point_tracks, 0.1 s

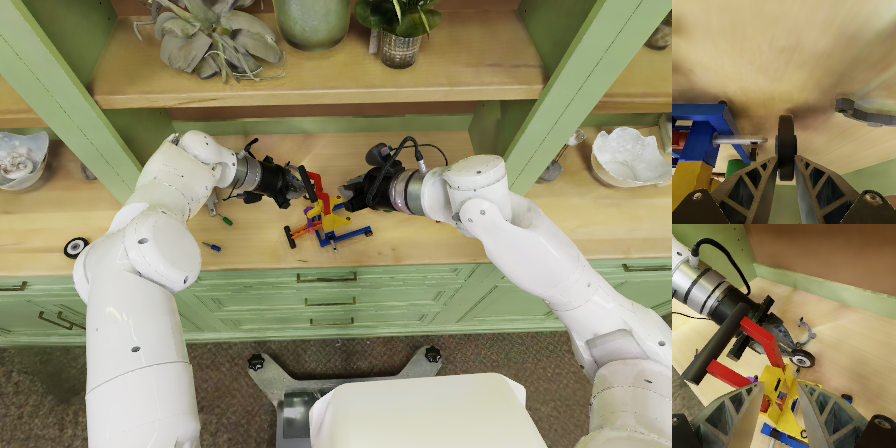R 24 -72 740, -59 -14 79, 74 -48 47, 28. L -80 -90 917, 67 13 73, -35 -81 46, 12. Camera 809, 0 -50 -87
0: (390.2, 192.7, 0.645)
1: (339.4, 193.8, 0.729)
2: (356.4, 183.5, 0.751)
10: (265.6, 177.6, 0.829)
11: (302.3, 183.3, 0.924)
12: (306.3, 193.0, 0.910)

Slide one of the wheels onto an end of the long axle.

0: (386.9, 185.5, 0.640)
1: (334.7, 189.0, 0.721)
2: (352.0, 181.7, 0.747)
10: (265.6, 177.5, 0.829)
11: (303.0, 185.0, 0.922)
12: (305.5, 191.2, 0.912)
